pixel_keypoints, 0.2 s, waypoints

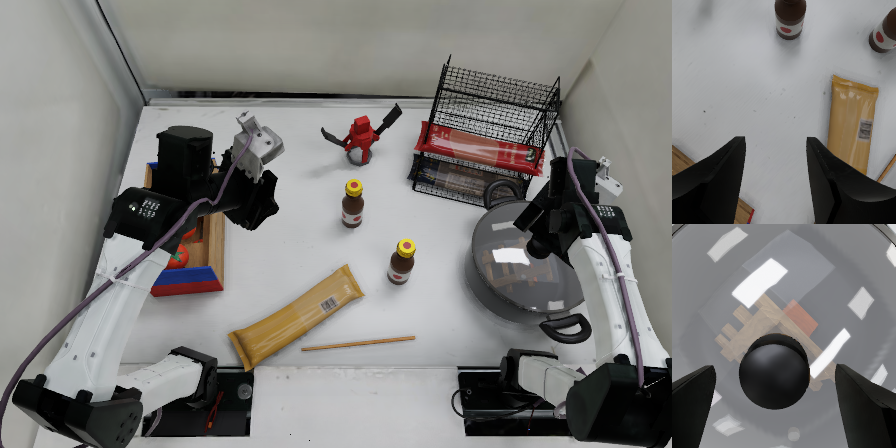R 410 28 886, 40 1 92, 71 63 -32, 77. L -120 -43 778, 59 -20 78, 69 63 -35, 40. Camera 951, 1 -49 -87

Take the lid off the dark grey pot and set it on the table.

R710525513685502513731551510 L373482500440478501420447499
